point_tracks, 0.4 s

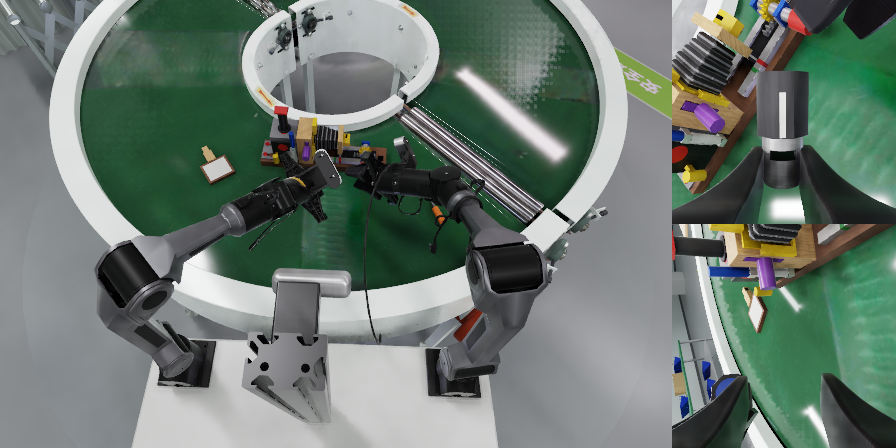R 47 -108 926, -77 -15 62, 45 55 70, 42. L -49 -93 912, 25 -23 94, 49 87 7, 22. Camera 921, 1 -47 -88
0: (402.0, 181.2, 0.852)
1: (350.6, 168.3, 0.904)
2: (361.9, 185.4, 0.948)
10: (295.9, 190.7, 0.799)
11: (318.9, 190.9, 0.913)
12: (309.8, 174.8, 0.910)

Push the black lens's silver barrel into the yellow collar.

0: (400.7, 181.1, 0.830)
1: (345.5, 167.3, 0.869)
2: (355.1, 184.8, 0.916)
10: (297.2, 191.0, 0.802)
11: (318.5, 186.8, 0.915)
12: (314.1, 179.0, 0.913)
